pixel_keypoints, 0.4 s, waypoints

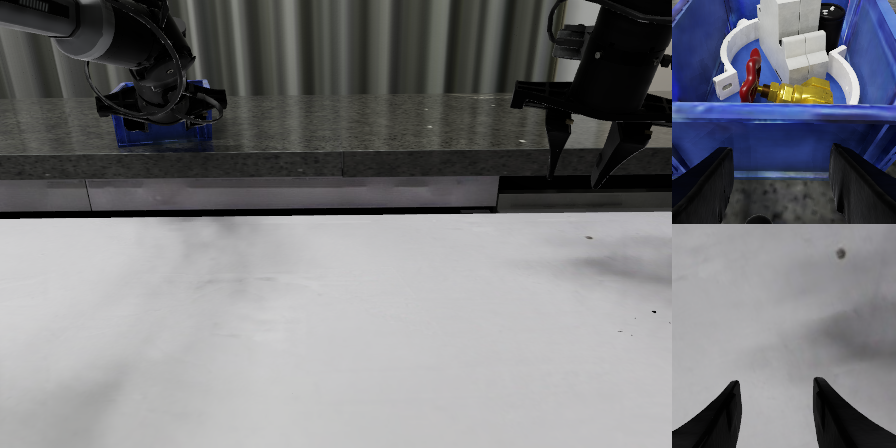R 239 -54 483, 0 74 67, 95 21 -24, 35. L -236 -144 674, -29 12 95, 94 -14 31, 50. Camera 252, -1 -92 -38

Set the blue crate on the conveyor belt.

R785244500712413499765426501 L321225420352289434299293434
